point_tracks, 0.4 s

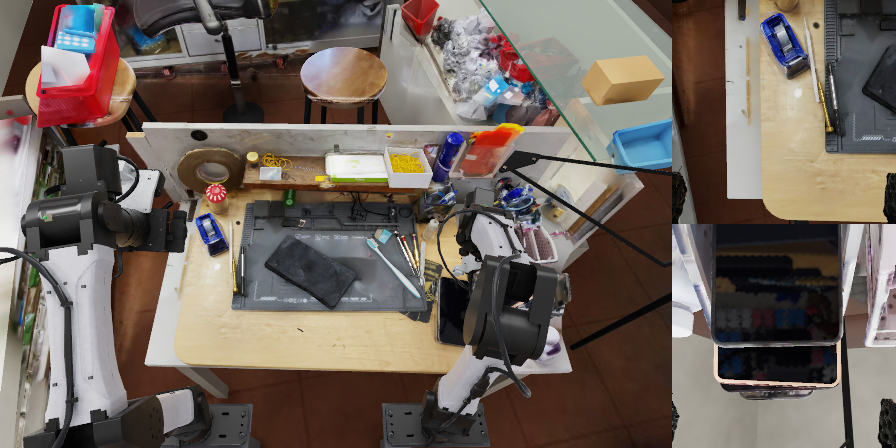R 404 109 909, 73 47 49, 19 -84 51, 94. L -311 14 710, -2 7 100, 100 4 2, 94. Camera 932, 2 -52 -85
0: (488.8, 249.6, 0.850)
1: (519.6, 297.2, 0.880)
2: (517.7, 250.8, 0.938)
10: (121.4, 227.8, 0.590)
11: (189.2, 233.3, 0.711)
12: (122.7, 230.4, 0.709)

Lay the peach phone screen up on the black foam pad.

0: (489.6, 249.8, 0.847)
1: (521.7, 297.9, 0.873)
2: (519.2, 251.7, 0.934)
